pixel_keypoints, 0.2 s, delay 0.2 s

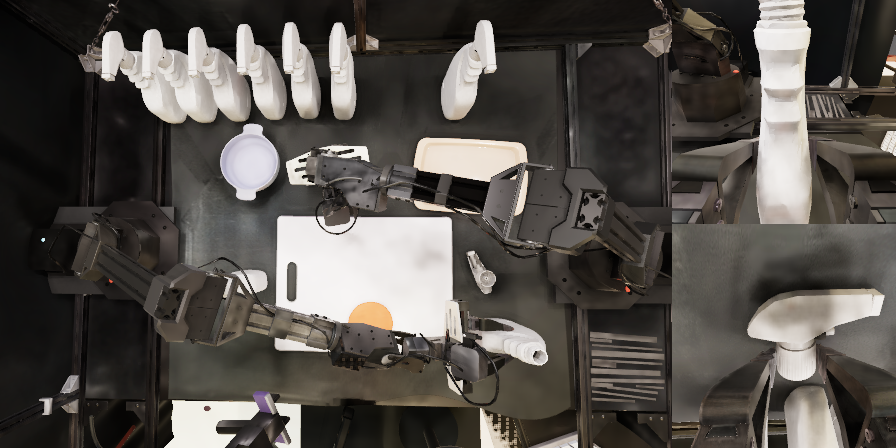R -17 -135 846, -2 -22 98, -98 19 2, 30. L 299 205 716, 99 0 14, 1 100 -7, 37. Camera 856, -7 -7 -100

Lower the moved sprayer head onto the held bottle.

R495391443502395454492398454 L604691445675698440675680436
